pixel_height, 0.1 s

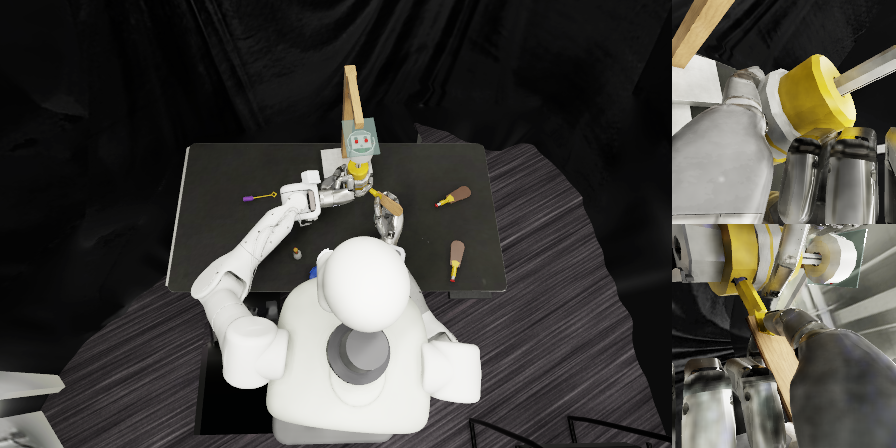R 145 1041 480, -54 -48 69, -62 -34 -71, 6, tips -36 -94 194, -34 -105 195, -17 -80 100, 3 -81 93, 21 -87 83. L 70 995 542, 45 1 89, 89 -1 -45, 75, tips -45 62 201, -46 153 200, -13 80 100, 8 81 93, 26 87 83. Camera 1275, 1 94 35, 100 -1 0

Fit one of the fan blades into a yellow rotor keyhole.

R378195234500500500494t500500500 L356171280500500500456t500500500r500500500
